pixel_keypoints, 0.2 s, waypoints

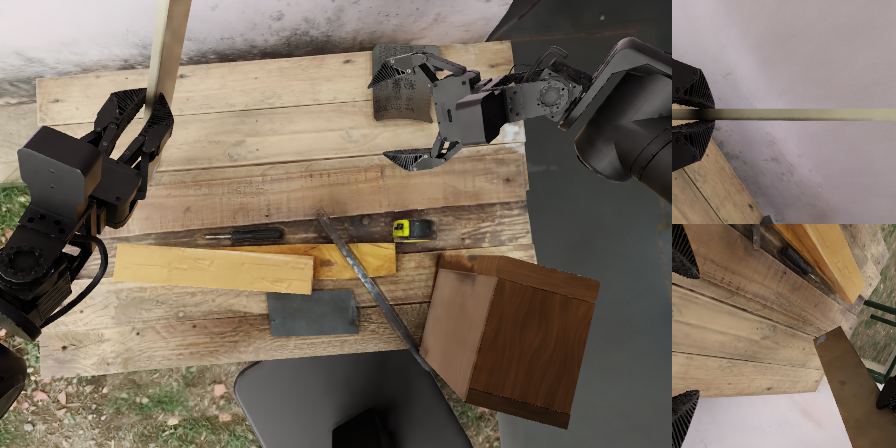R 45 -150 636, -83 3 56, -26 -90 -34, 94. L -222 -150 521, 18 -81 56, 88 39 26, 11. Camera 758, 0 -8 -100

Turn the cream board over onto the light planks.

R627327516558380519545311532 L280410527332319533317304534
